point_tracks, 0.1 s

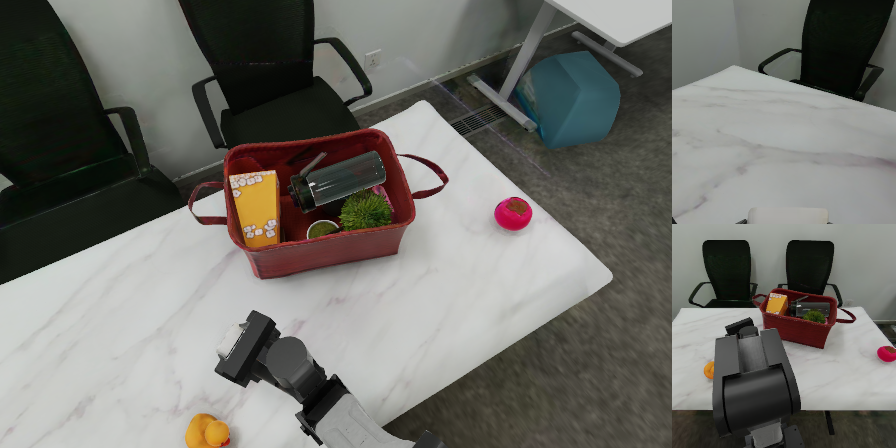R -188 218 667, -86 -27 43, 46 -78 43, 55. Camera 775, 0 -51 -86
0: (286.1, 372.1, 0.615)
1: (221.4, 362.4, 0.651)
2: (245.1, 324.8, 0.683)

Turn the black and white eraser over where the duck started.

0: (296.2, 379.1, 0.622)
1: (236.5, 372.1, 0.670)
2: (257.8, 336.8, 0.703)
